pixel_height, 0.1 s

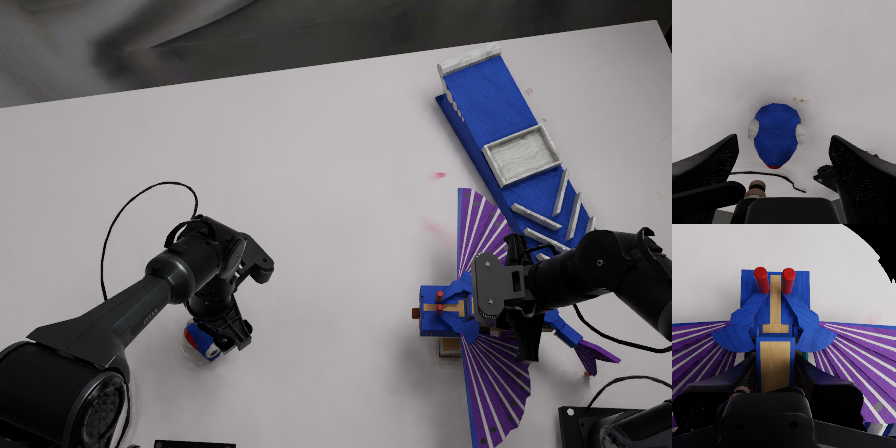R 135 731 197, -43 90 2, 5 0 100, 31. L -268 772 197, -27 94 -21, 67 3 -74, 86. Camera 843, -9 91 41, 99 10 0

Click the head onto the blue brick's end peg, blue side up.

R487309112500500500469 L208325062496507502501
